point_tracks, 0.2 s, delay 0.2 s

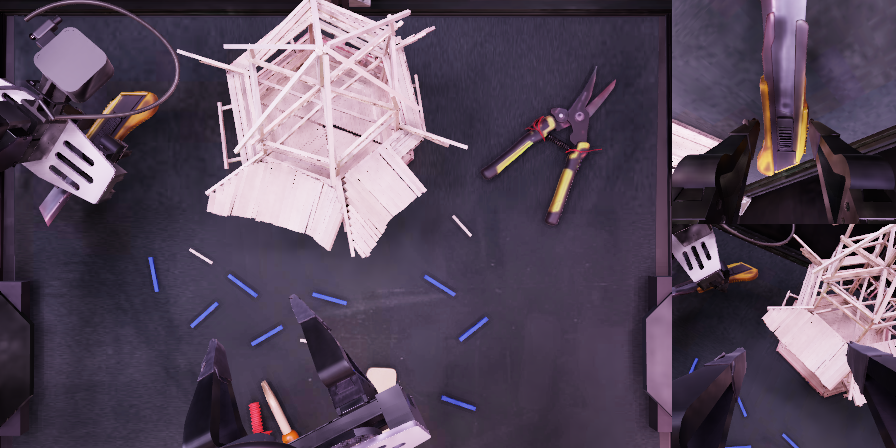R -52 73 371, -37 -75 56, 87 -49 -8, 56. L -262 -100 625, 20 -27 94, -79 -62 -1, 39. Camera 698, -1 -2 -100
0: (320.6, 520.5, 0.304)
1: (209.2, 360.1, 0.374)
2: (306.9, 306.3, 0.368)
10: (25.8, 150.8, 0.512)
11: (82.7, 119.0, 0.625)
12: (124.1, 151.4, 0.626)

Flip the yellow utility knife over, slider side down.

0: (321.6, 511.2, 0.318)
1: (212.7, 362.2, 0.387)
2: (289.8, 311.8, 0.382)
10: (-49.3, 190.0, 0.455)
11: (72.0, 167.0, 0.561)
12: (78.6, 185.8, 0.562)
